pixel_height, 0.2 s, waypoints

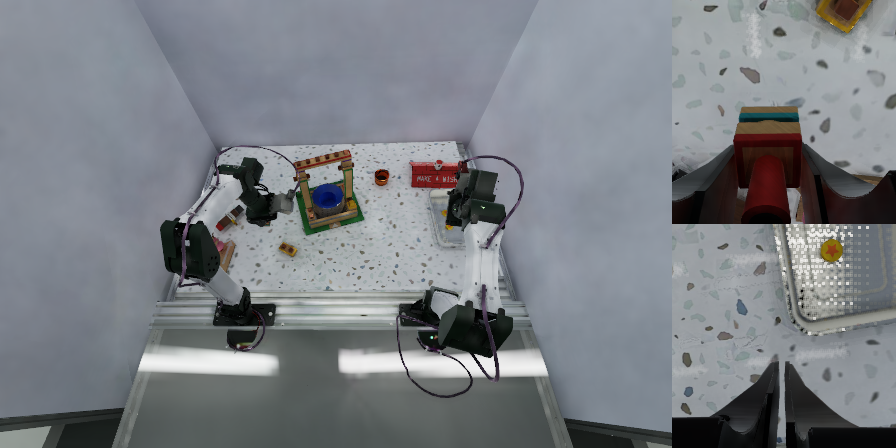R 314 728 447, 9 77 63, 99 -1 -14, 3. L -292 807 505, 24 97 5, 0 5 -100, 31. Camera 932, -4 86 51, 100 5 0

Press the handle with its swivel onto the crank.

R451217204500500500499 L279235086501561497469
